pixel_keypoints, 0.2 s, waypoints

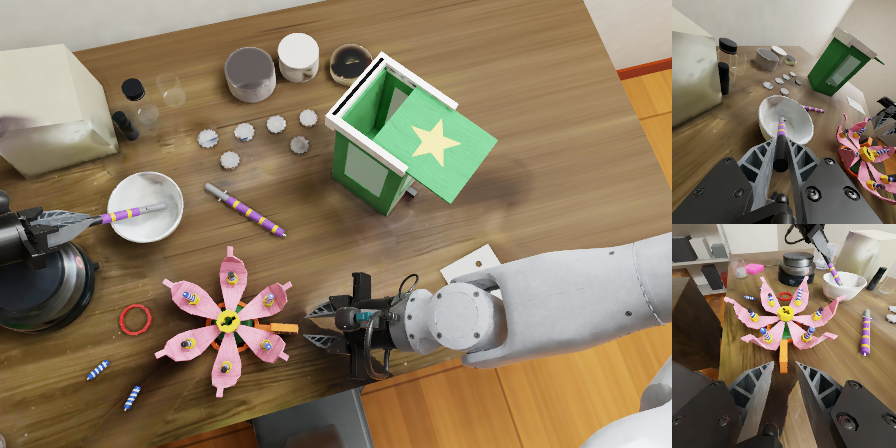R -36 149 784, -80 12 58, 6 -96 28, 24. L -370 -1 795, 70 -24 67, 69 47 -54, 13. Camera 870, 4 -28 -96

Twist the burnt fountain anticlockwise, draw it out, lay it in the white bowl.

R545651500474678499477628501 L162533504256506508249497499
